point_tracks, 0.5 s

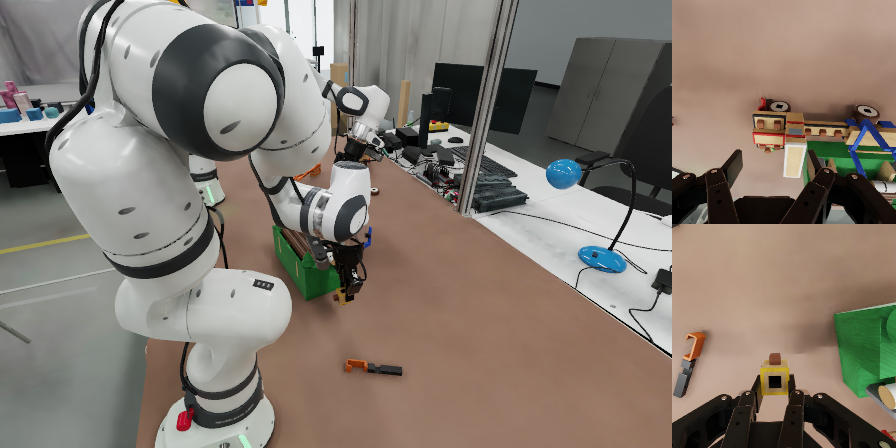R 29 176 870, 0 85 53, -33 -50 80, 32. L 14 -156 1257, -40 87 29, 51 48 -71, 76. Camera 716, 0 -85 -53
0: (348.0, 254.8, 0.806)
1: (350.8, 298.3, 0.849)
2: (343.7, 285.1, 0.891)
10: (353.2, 152.9, 1.221)
11: (346.6, 187.7, 1.223)
12: (333.3, 177.7, 1.291)

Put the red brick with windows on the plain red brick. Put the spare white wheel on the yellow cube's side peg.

0: (348.1, 254.8, 0.806)
1: (348.6, 294.2, 0.862)
2: (345.8, 289.0, 0.878)
10: (359.2, 149.7, 1.270)
11: (356.6, 183.8, 1.278)
12: (342.3, 174.9, 1.344)
